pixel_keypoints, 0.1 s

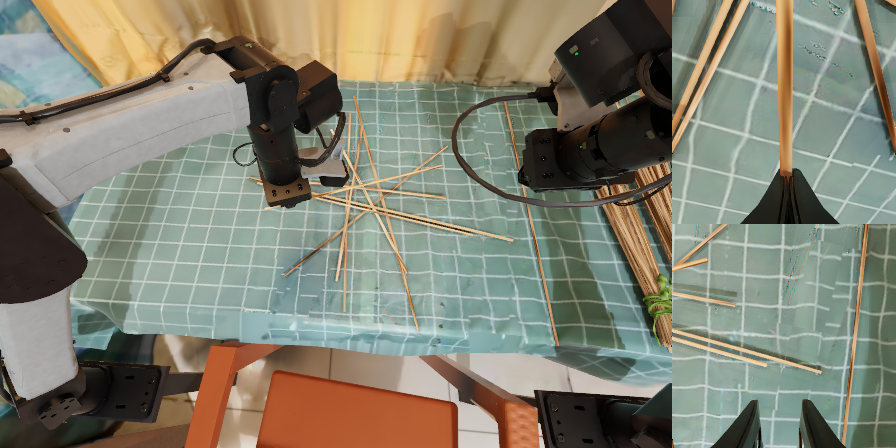R 269 -67 410, 5 6 100, 100 -5 -5, 21. L -81 -40 530, 0 46 89, 28 85 -44, 3. Camera 542, -3 -43 -90

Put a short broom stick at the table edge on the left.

R758396597669450558696435575 L391416475418484485413473479
